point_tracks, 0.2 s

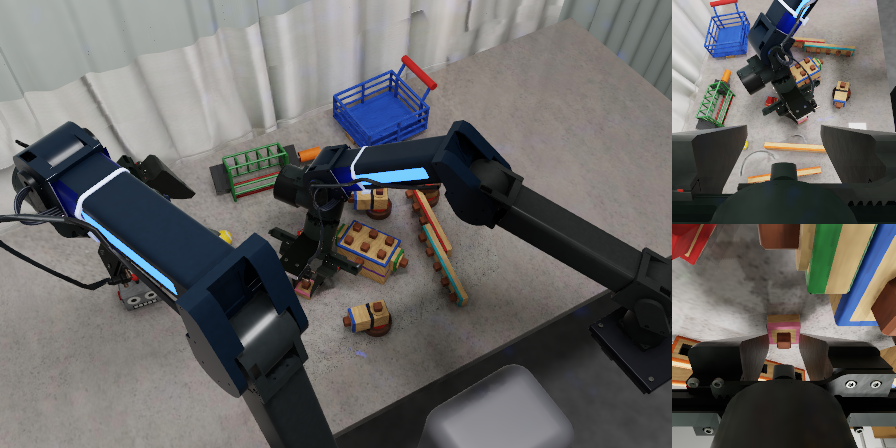R -54 110 1181, -24 86 44, 87 39 -29, 31. L -171 -12 842, 49 2 87, 54 78 -32, 65. Camera 1037, -1 -59 -81
0: (320.9, 228.0, 1.128)
1: (293.0, 280.6, 1.189)
2: (317.7, 292.6, 1.174)
10: (127.5, 211.2, 0.737)
11: (216.8, 241.1, 0.828)
12: (184.5, 188.7, 0.855)

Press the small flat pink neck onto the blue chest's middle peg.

0: (322.8, 218.5, 1.112)
1: (301.7, 275.8, 1.168)
2: (311.7, 280.6, 1.162)
10: (127.5, 211.0, 0.737)
11: (216.9, 241.5, 0.828)
12: (184.2, 188.4, 0.856)
